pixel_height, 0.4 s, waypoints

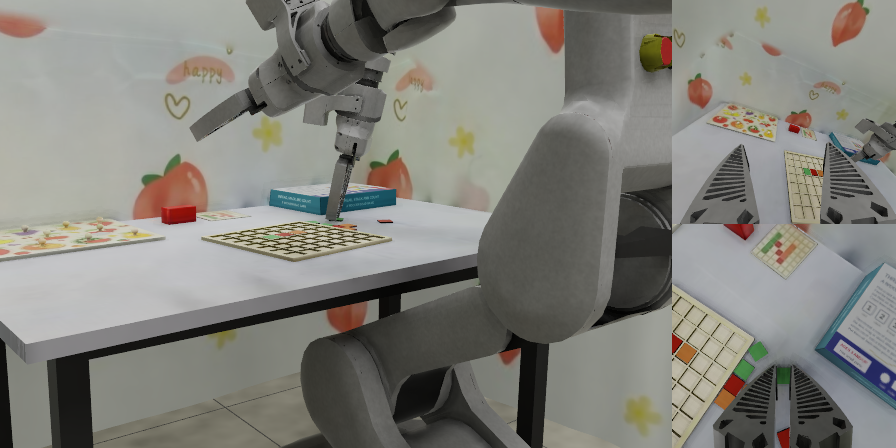R -2 213 1327, -21 98 4, 18 0 98, 20. L -123 24 926, -54 34 77, 69 -34 64, 119. Camera 230, 0 18 98, 100 -1 0

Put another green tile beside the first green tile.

R299214036501548500494
